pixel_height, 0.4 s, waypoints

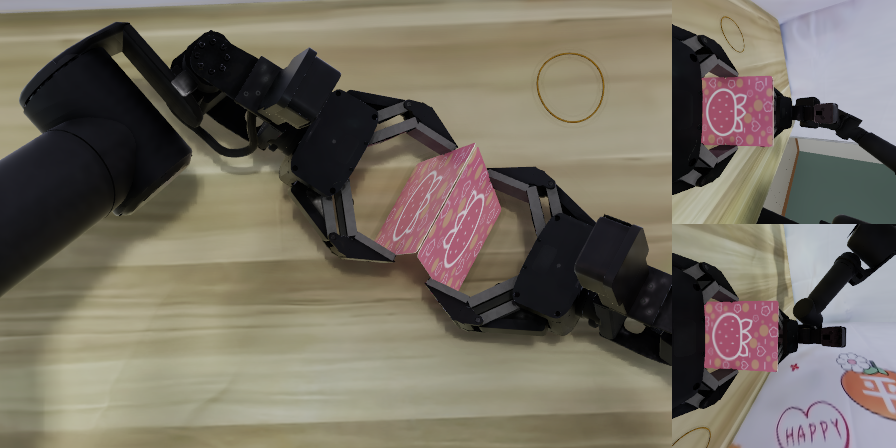R 77 798 173, -83 31 47, 49 0 87, 97. L 57 790 186, 84 29 -46, -49 0 -87, 97. Camera 857, -2 98 22, 100 2 0

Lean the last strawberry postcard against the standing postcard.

R453230055499500499509 L428212065499500501509
